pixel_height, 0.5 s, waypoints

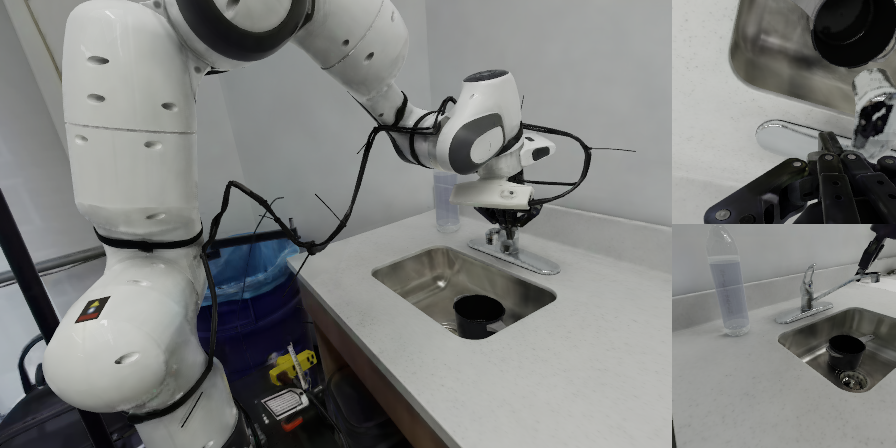R 327 313 674, 24 94 25, -72 0 70, 0. Camera 440, -5 33 94, 99 16 0

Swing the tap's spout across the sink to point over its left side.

R451226129494483504501
